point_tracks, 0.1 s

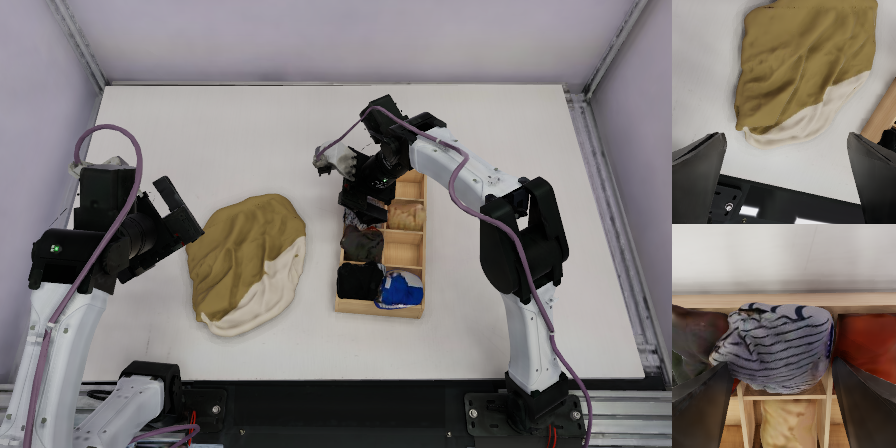R 56 -37 1027, -48 39 78, 11 -86 50, 69. L -260 25 824, -2 -17 99, 85 -52 -7, 86. Camera 947, 0 -50 -87
0: (400.6, 176.4, 0.933)
1: (363.0, 224.8, 1.005)
2: (366.7, 186.2, 1.050)
10: (143.3, 257.6, 0.706)
11: (197.5, 222.0, 0.820)
12: (141.2, 257.5, 0.828)

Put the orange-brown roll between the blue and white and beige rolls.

0: (410.7, 158.3, 0.891)
1: (367.2, 201.1, 0.970)
2: (370.5, 167.4, 1.001)
10: (143.3, 257.7, 0.706)
11: (197.8, 221.8, 0.820)
12: (140.9, 257.7, 0.828)
